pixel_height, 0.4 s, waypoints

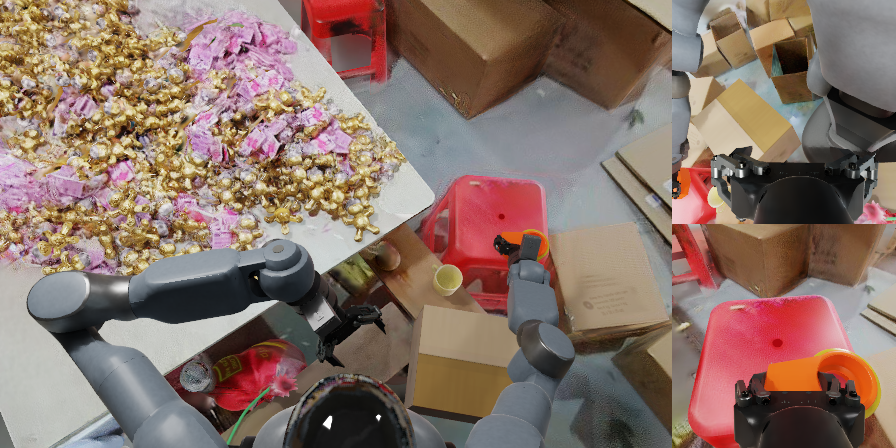R 501 1551 590, 14 75 65, 98 0 -20, 70. L 41 1108 185, 46 84 -29, -78 23 -58, 103. Camera 1595, -1 92 38, 100 2 0

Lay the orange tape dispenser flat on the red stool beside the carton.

R512237048501500500460 L365350487
